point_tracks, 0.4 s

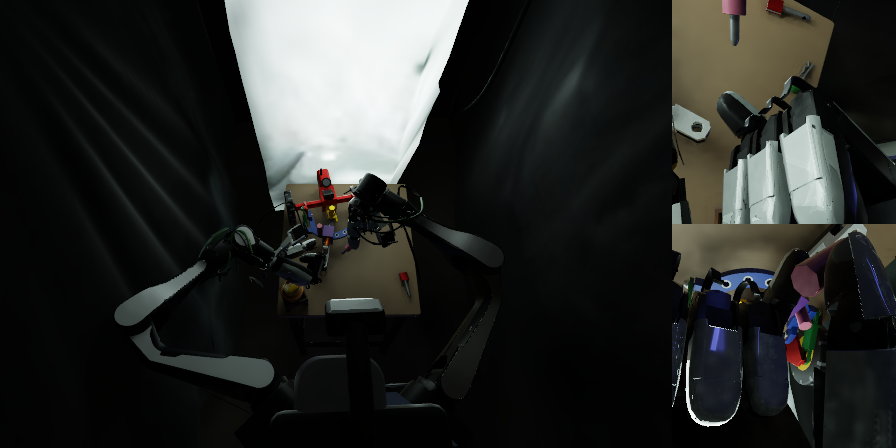R 51 54 1094, -65 64 41, -26 31 -91, 14, tips 49 88 59, 51 48 64, 27 74 -2, 39 71 -18, 48 69 -36. L -44 78 1100, 40 -21 89, 59 81 -7, 25, tips 33 -104 64, 36 -44 72, 25 -74 9, 40 -72 -4, 57 -69 -15. Camera 1163, 1 -49 -87
0: (384.1, 215.3, 1.045)
1: (355.6, 241.1, 1.109)
2: (352.9, 245.5, 1.078)
3: (0.049, 0.088, 0.059)
4: (0.051, 0.048, 0.064)
5: (0.027, 0.074, -0.002)
6: (0.039, 0.071, -0.018)
7: (0.048, 0.069, -0.036)
10: (299.8, 264.8, 0.993)
11: (324.9, 258.2, 1.099)
12: (315.6, 245.2, 1.102)
13: (0.033, -0.104, 0.064)
14: (0.036, -0.044, 0.072)
15: (0.025, -0.074, 0.009)
16: (0.040, -0.072, -0.004)
17: (0.057, -0.069, -0.015)

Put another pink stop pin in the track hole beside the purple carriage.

0: (384.3, 208.3, 1.030)
1: (360.8, 236.0, 1.105)
2: (359.5, 239.8, 1.088)
10: (282.9, 260.7, 1.027)
11: (315.8, 252.1, 1.118)
12: (304.4, 236.1, 1.122)
13: (0.033, -0.106, 0.065)
14: (0.036, -0.042, 0.072)
